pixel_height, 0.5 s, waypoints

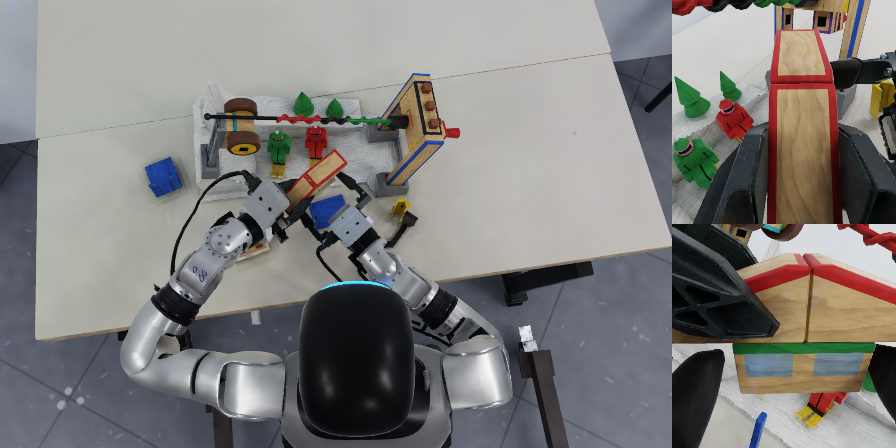R -34 888 347, -67 -10 73, 73 -24 64, 77. L -57 863 333, 69 30 66, 66 13 -74, 31. Camera 1013, 0 95 31, 100 0 0

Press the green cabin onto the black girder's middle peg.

R318188125500501501472 L302191151499499500487
